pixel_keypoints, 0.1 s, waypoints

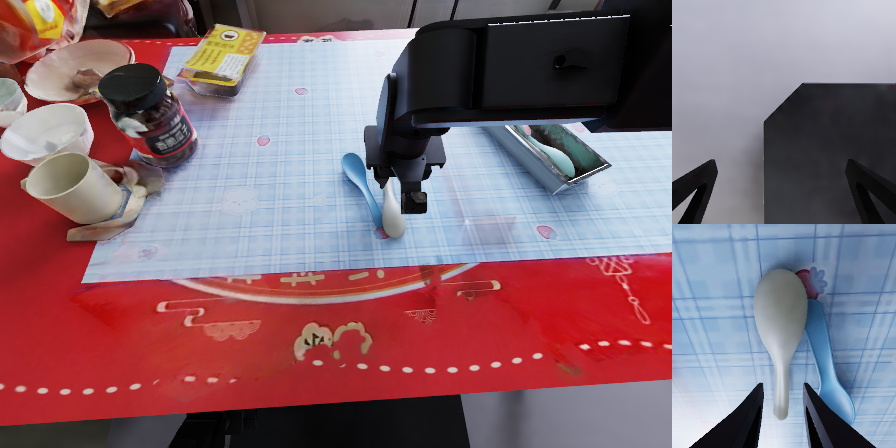R 90 -67 474, 0 43 90, -100 2 -1, 30. L -242 408 696, 0 16 99, 100 -1 0, 99. Base. Camera 422, -1 -50 -86

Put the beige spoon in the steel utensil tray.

R573354511573435508539436508 L376800499423760499372760500
